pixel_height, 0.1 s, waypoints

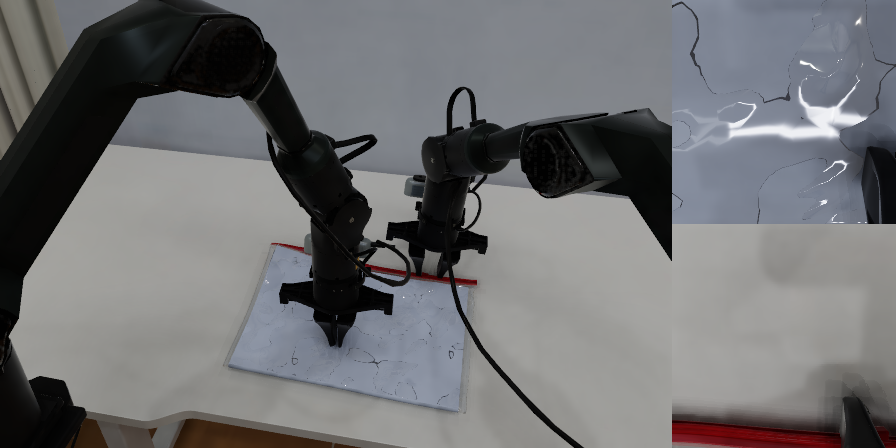R 145 622 669, -3 99 13, 99 5 -16, 24. L 1 614 529, 1 100 0, 99 -1 -16, 0. Camera 635, 0 62 78, 100 0 0

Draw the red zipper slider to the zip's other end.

R451284000492500495499 L329343005499498502500
